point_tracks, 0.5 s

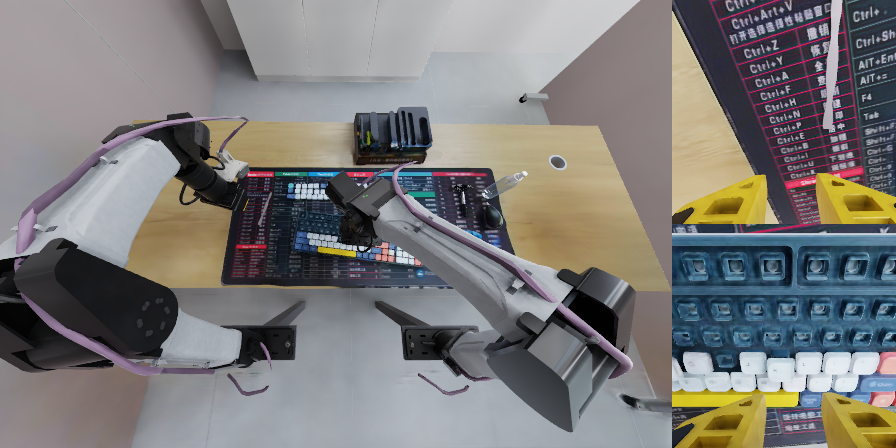R 59 42 531, -1 30 95, 100 9 -2, 29. L -279 -56 520, -1 29 96, 97 24 -6, 26. Camera 587, 1 -27 -96
0: (363.0, 226.3, 0.417)
1: (348.2, 237.9, 0.532)
2: (365.6, 239.5, 0.531)
10: (207.0, 182.2, 0.405)
11: (242.8, 205.7, 0.519)
12: (227.3, 201.9, 0.521)

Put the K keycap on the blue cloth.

0: (357.9, 228.5, 0.432)
1: (344.9, 238.4, 0.548)
2: (361.9, 240.4, 0.546)
10: (207.0, 182.2, 0.405)
11: (242.8, 205.7, 0.518)
12: (227.3, 201.9, 0.521)
